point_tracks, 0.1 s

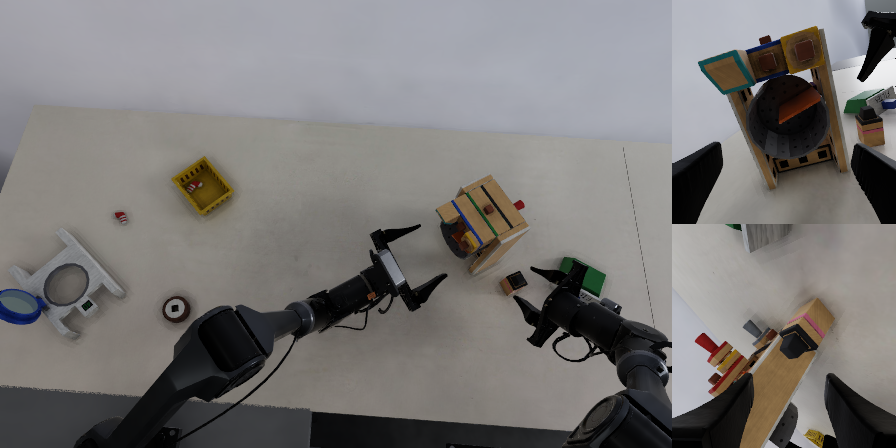R 365 117 893, -30 -33 89, -42 89 18, 56. L 172 56 907, 87 -44 20, 46 89 -3, 99. Camera 966, 0 -39 -92
0: (579.3, 319.3, 0.786)
1: (540.9, 269.0, 0.886)
2: (520.6, 304.1, 0.900)
10: (372.1, 282.7, 0.883)
11: (440.8, 281.1, 0.905)
12: (411.8, 225.5, 0.909)

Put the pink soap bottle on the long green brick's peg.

0: (578.5, 323.7, 0.796)
1: (545.6, 276.8, 0.902)
2: (516.8, 304.7, 0.905)
10: (372.5, 282.7, 0.881)
11: (441.7, 281.2, 0.902)
12: (412.3, 225.0, 0.906)
